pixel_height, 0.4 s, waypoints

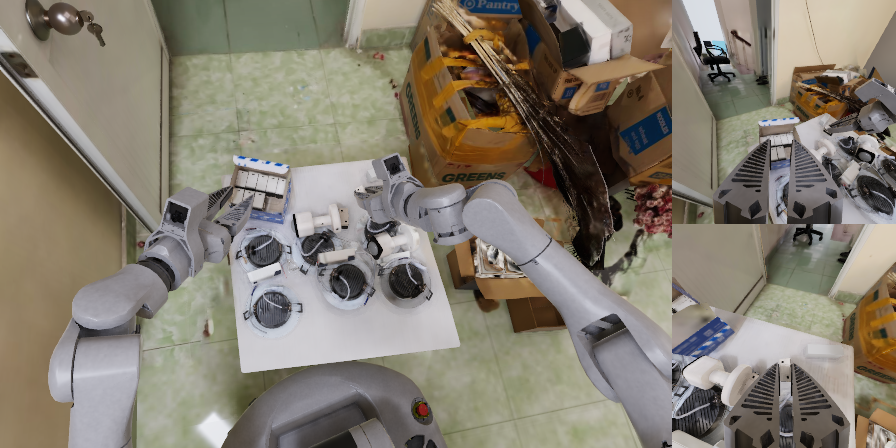R 158 857 410, -24 84 48, 89 -1 47, 20. L -107 719 325, 34 56 76, 93 -7 -37, 36. Base. Camera 917, 10 93 36, 99 -11 0

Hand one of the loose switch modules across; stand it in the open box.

R362188133502501529490 L245213211498493455504 B500500500
